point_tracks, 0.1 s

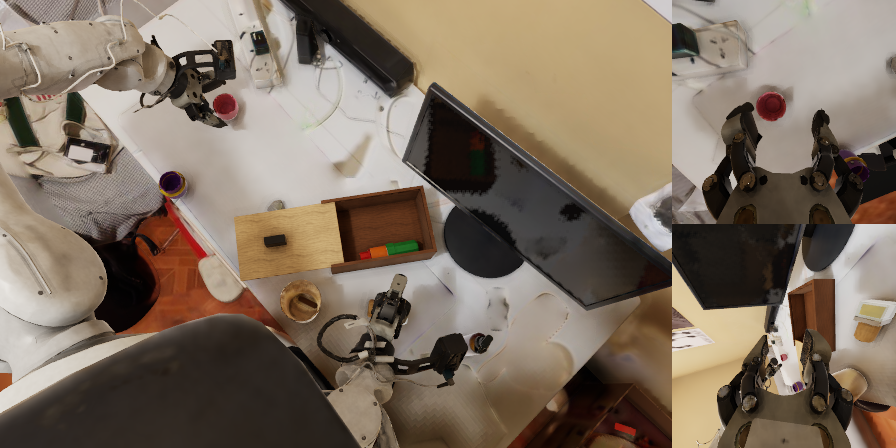R 100 104 848, 36 -66 66, -7 68 73, 47. L -238 -240 1067, 49 15 86, 19 94 -27, 74. Camera 1041, 0 -27 -96
0: (374.7, 349.9, 0.769)
1: (401.5, 276.0, 0.823)
2: (394.8, 300.8, 0.872)
10: (173.7, 83.3, 0.964)
11: (221.4, 126.5, 1.054)
12: (215.5, 85.4, 1.080)

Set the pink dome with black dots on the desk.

0: (374.7, 349.9, 0.769)
1: (401.5, 275.9, 0.823)
2: (394.8, 300.9, 0.872)
10: (170.4, 81.3, 0.967)
11: (218.2, 124.5, 1.058)
12: (212.3, 83.6, 1.083)
